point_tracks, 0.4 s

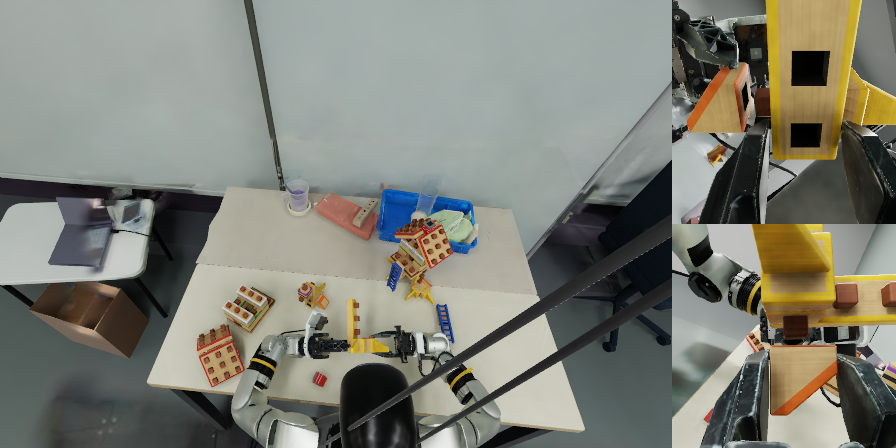R 97 304 851, -98 -6 -18, -1 -94 35, 31. L 32 301 833, 91 -16 -39, -42 -29 -86, 31. Camera 1016, 3 -66 -75
0: (419.0, 344.1, 0.873)
1: (375.0, 355.1, 0.842)
2: (374.0, 333.7, 0.860)
10: (306.4, 346.3, 0.879)
11: (344.8, 345.8, 0.811)
12: (352.7, 345.4, 0.855)

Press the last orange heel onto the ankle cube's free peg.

0: (418.7, 344.0, 0.869)
1: (374.3, 348.7, 0.843)
2: (373.9, 340.2, 0.850)
10: (306.5, 346.3, 0.880)
11: (347.3, 345.7, 0.825)
12: (350.4, 345.5, 0.842)
